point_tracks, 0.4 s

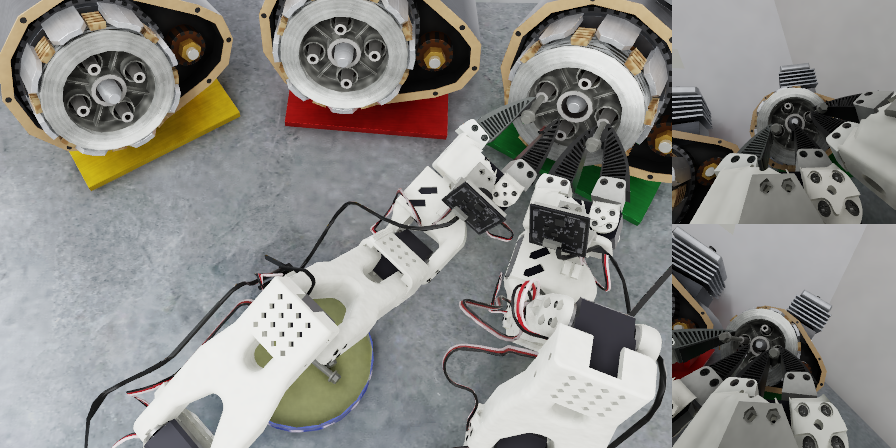R 217 -66 503, 37 -92 16, 84 25 -47, 4. L 165 -85 523, 68 -73 -5, 74 68 1, 20. Camera 567, 1 -42 -91
0: (567.7, 283.6, 0.484)
1: (599.5, 136.3, 0.509)
2: (632.4, 142.4, 0.497)
10: (439.2, 227.7, 0.529)
11: (559.6, 135.3, 0.523)
12: (523.0, 101.4, 0.523)

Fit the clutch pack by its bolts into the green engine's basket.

0: (573.6, 274.9, 0.468)
1: (602.8, 131.1, 0.505)
2: (630.3, 133.9, 0.494)
10: (408.2, 229.4, 0.504)
11: (531.5, 136.1, 0.509)
12: (492.9, 100.3, 0.510)
